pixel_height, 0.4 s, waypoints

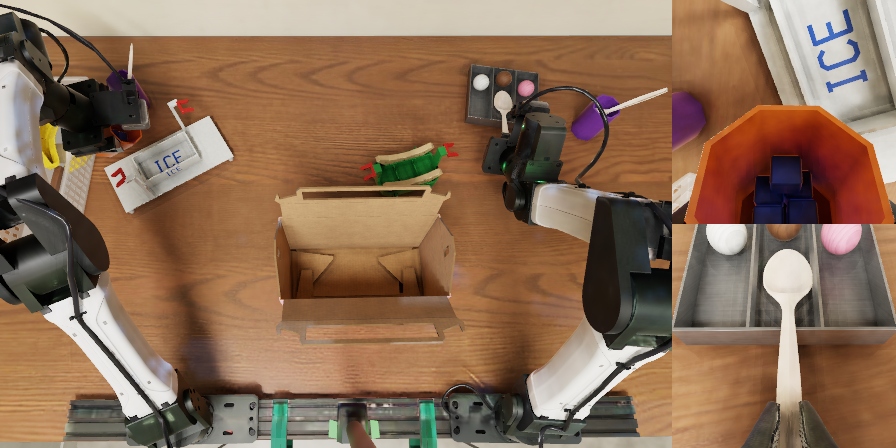R 329 744 425, 13 64 76, 99 -1 -15, 10. L -377 671 398, 12 96 23, 18 21 -96, 57. Camera 788, 1 94 33, 100 -1 0

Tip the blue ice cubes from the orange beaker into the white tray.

R506141043500500500490 L112139109499500499495
